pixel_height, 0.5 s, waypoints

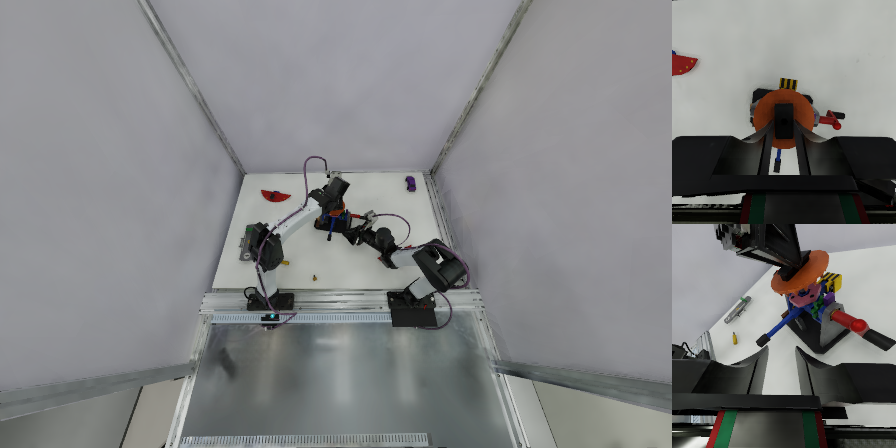R 38 848 433, -76 13 64, 62 44 64, 42. L -26 788 549, 4 71 70, 100 -1 -5, 29. Camera 970, -2 87 49, 100 2 0

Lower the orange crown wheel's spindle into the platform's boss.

R348231121500500500499 L334204178500500499471
